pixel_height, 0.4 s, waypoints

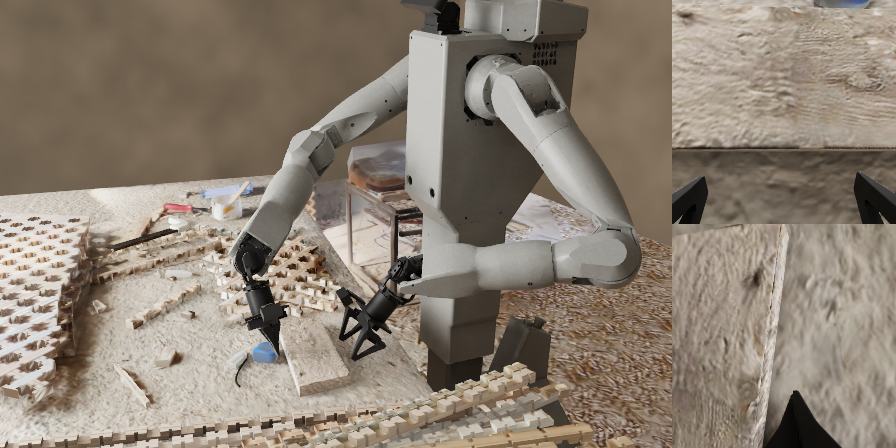R -131 836 1472, 32 87 -37, -92 18 -36, 0. L 31 847 1512, -62 77 -17, -26 0 97, 89. Base. Head 0 58. Camera 885, 0 34 94, 100 0 0

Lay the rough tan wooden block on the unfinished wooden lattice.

R283358029501500498500 L345354020500499500500 B500500500 E500500
